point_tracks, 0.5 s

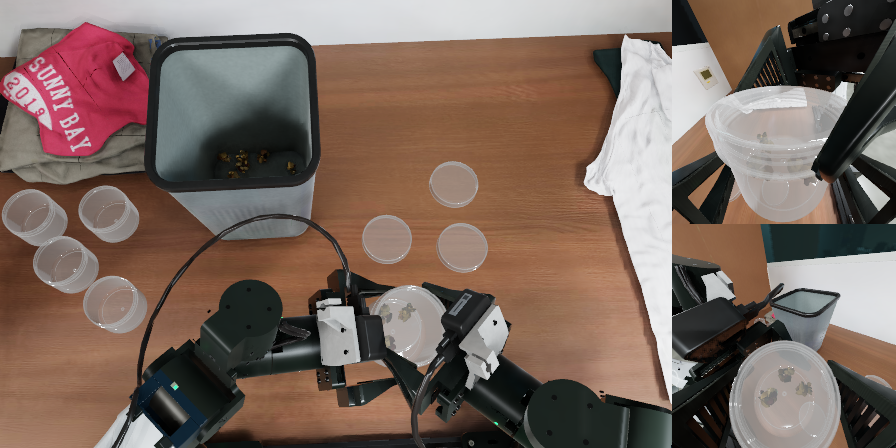R 73 101 588, -74 -51 45, 67 -66 35, 83. L 66 121 633, 96 -5 27, 13 95 -27, 95. Camera 922, 0 -36 -93
0: (508.0, 395.9, 0.535)
1: (374.9, 358.2, 0.570)
2: (436.8, 286.9, 0.607)
10: (289.6, 344.5, 0.600)
11: (403.9, 385.8, 0.617)
12: (387.7, 282.2, 0.649)

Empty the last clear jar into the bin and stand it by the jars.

0: (507.1, 396.3, 0.542)
1: (384.7, 354.0, 0.582)
2: (418.0, 307.5, 0.604)
10: (291.1, 341.3, 0.595)
11: (402.0, 363.0, 0.616)
12: (396.8, 308.9, 0.632)
